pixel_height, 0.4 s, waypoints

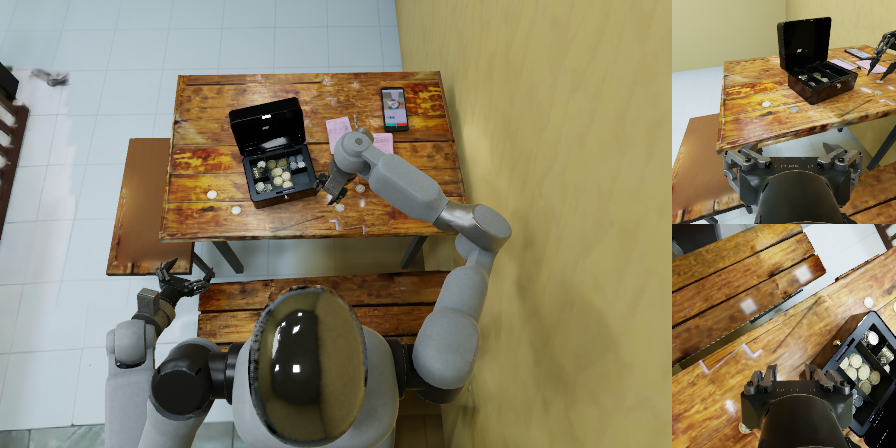R -27 1156 544, -29 96 3, -84 -27 47, 43. L -373 1128 338, 19 57 80, 97 2 -25, 102. Camera 1238, 1 93 37, 100 -1 0

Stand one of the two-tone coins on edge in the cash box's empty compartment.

R335205062536484462499
